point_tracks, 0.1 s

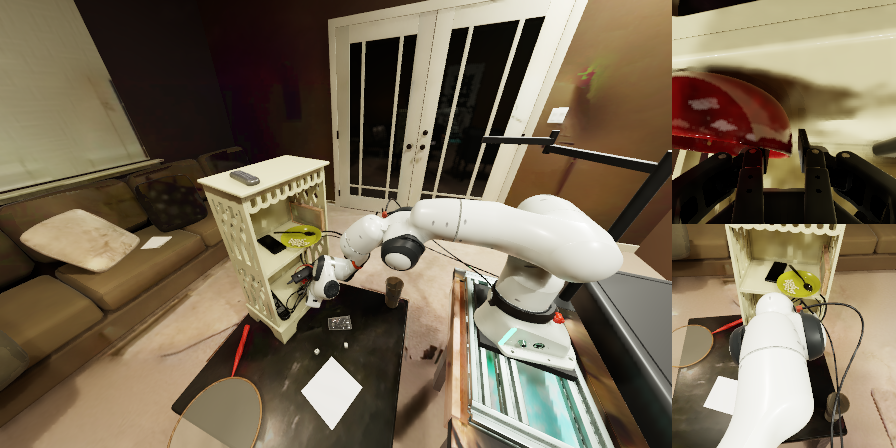R -169 323 1107, -44 20 87, -77 42 -48, 29. Camera 967, -4 -86 -51
0: (311.9, 286.2, 1.002)
1: (308.1, 282.3, 1.119)
2: (300.3, 287.6, 1.095)

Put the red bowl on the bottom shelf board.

0: (311.9, 286.4, 1.000)
1: (308.0, 282.6, 1.117)
2: (300.2, 287.8, 1.093)
